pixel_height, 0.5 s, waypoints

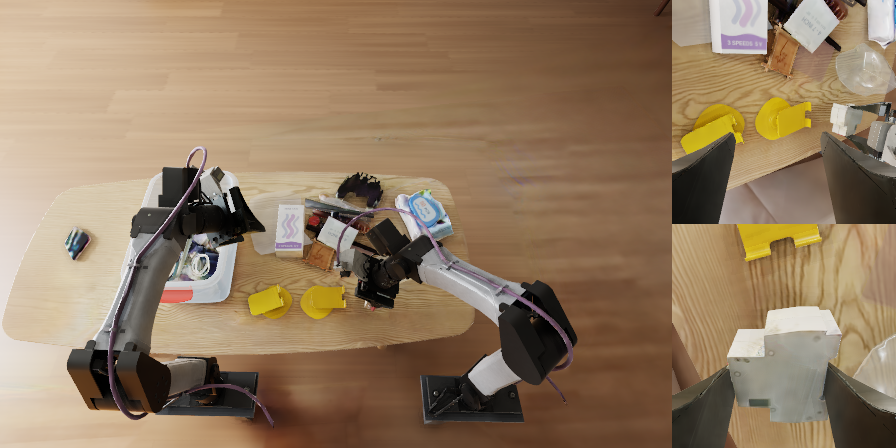R 100 883 347, -44 90 3, 15 4 99, 61. L -196 724 434, 46 71 52, 82 -57 4, 64. Camera 961, 0 85 53, 100 0 0

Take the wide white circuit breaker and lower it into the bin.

R322252183496501560459 L249231237500500500499
